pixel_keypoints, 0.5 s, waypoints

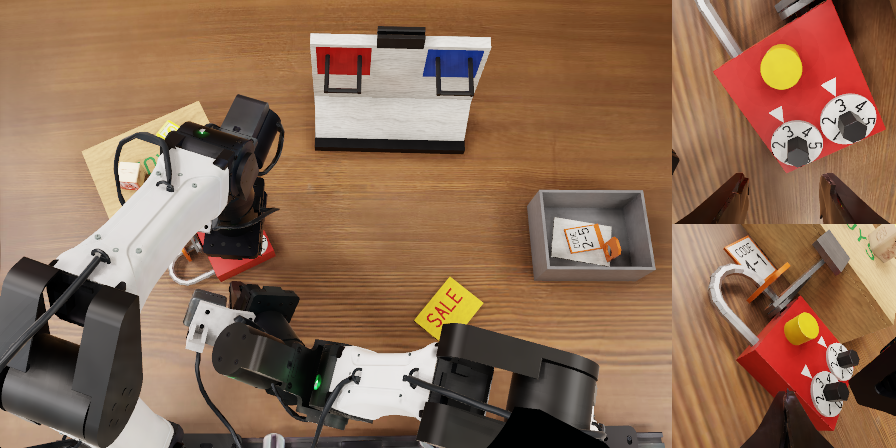R -131 86 861, -47 -50 73, 38 -86 -35, 0. L -124 18 867, -1 33 94, 6 -94 33, 32. Camera 910, -1 -33 -94

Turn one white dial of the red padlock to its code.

R430681493391603491397585491 L401468504415494502412543503
